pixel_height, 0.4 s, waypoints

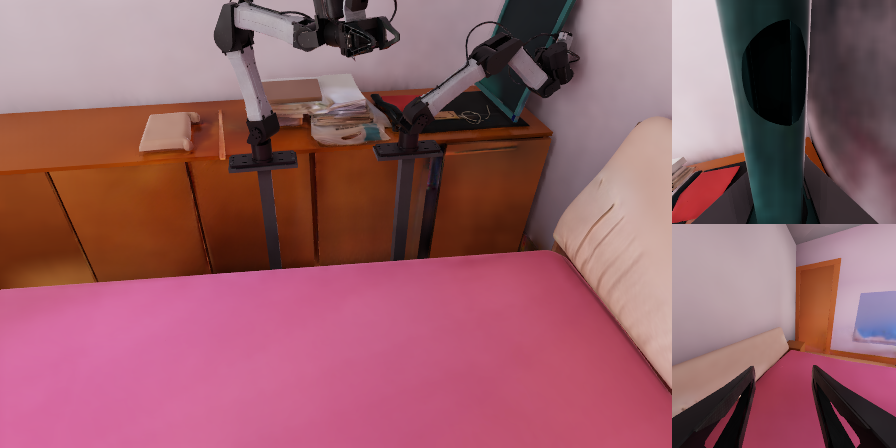R 94 281 997, 53 -17 -83, -84 1 -54, 59. L 710 522 1675, -10 -11 99, 96 26 12, 16. Camera 926, -1 61 80, 100 1 0

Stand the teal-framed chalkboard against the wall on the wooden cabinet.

R383039644500500500501 L540058383501502507484
